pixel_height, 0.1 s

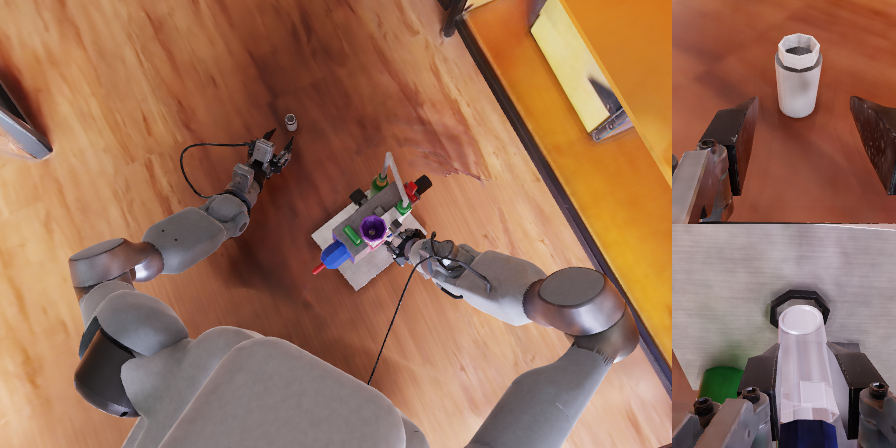R 128 1367 263, -39 84 38, -68 2 -73, 24. L -135 1376 531, 38 43 82, 91 0 -42, 50. Camera 1427, 0 98 21, 100 0 0

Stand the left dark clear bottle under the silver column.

R387237059500500500476 L283135050500500500499
